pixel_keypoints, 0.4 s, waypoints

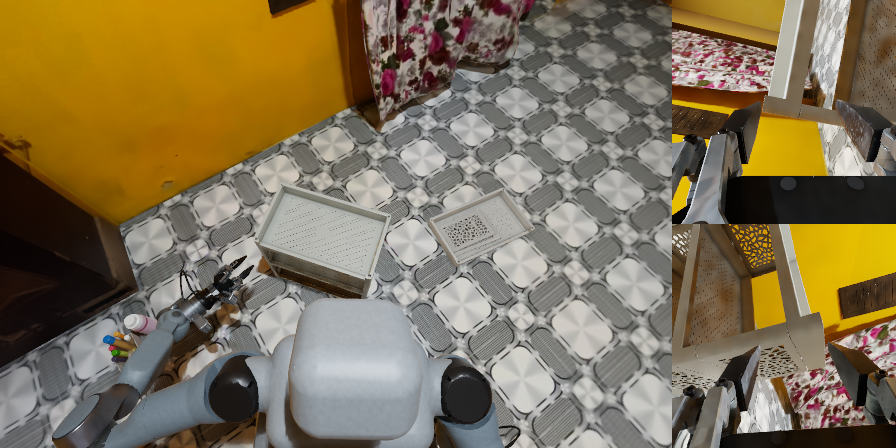R 138 256 1050, -45 -78 45, 15 -56 -82, 60. L -295 130 1113, 70 -64 31, 17 57 80, 63. Camera 1444, -2 -43 -90

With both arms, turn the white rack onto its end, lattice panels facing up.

R557664518535618507536610509 L388589513421563506416552507
